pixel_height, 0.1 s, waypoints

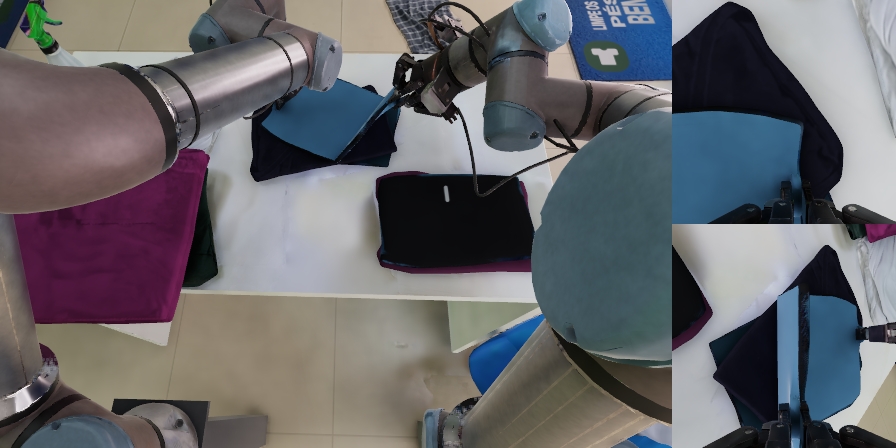R 108 614 543, -50 81 31, -67 -59 45, 9. L -142 700 617, -5 100 3, -85 -5 53, 9. Camera 749, -2 91 41, 100 2 0

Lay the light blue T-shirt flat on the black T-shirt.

R397099135500500500491 L275095065500499501491
